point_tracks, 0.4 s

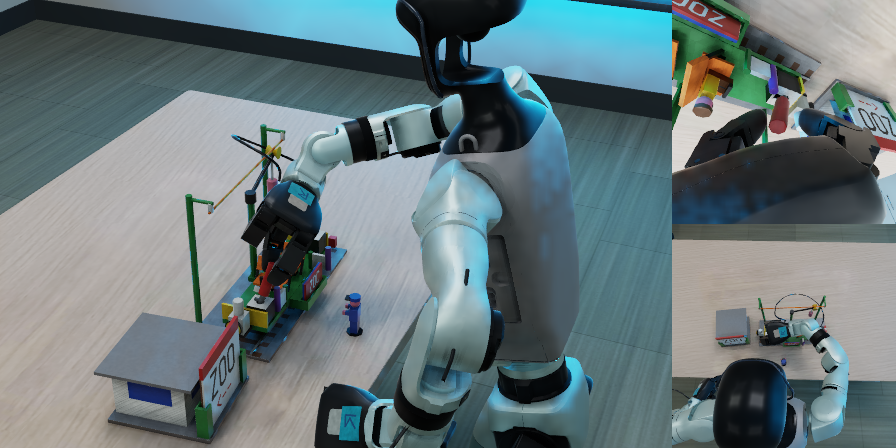R -89 69 1400, -42 86 29, 19 40 -90, 29, tips -11 63 126, -11 100 124, -47 42 56. L 49 230 1212, 40 14 91, -87 -24 42, 30, tips 11 60 126, 12 98 130, 46 40 54. Camera 861, 0 -87 -50
0: (307.6, 198.6, 1.365)
1: (269.7, 265.5, 1.422)
2: (274.5, 281.0, 1.378)
3: (-0.011, 0.063, 0.126)
4: (-0.011, 0.100, 0.124)
5: (-0.047, 0.042, 0.056)
10: (337.3, 417.2, 1.103)
11: (358.3, 407.5, 1.222)
12: (395.3, 420.8, 1.201)
13: (0.011, 0.060, 0.126)
14: (0.012, 0.098, 0.130)
15: (0.046, 0.040, 0.054)

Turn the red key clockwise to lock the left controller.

0: (308.0, 199.9, 1.366)
1: (269.8, 265.6, 1.426)
2: (275.7, 283.5, 1.376)
4: (-0.011, 0.099, 0.124)
10: (337.3, 417.3, 1.103)
11: (356.2, 406.8, 1.223)
12: (397.5, 421.7, 1.200)
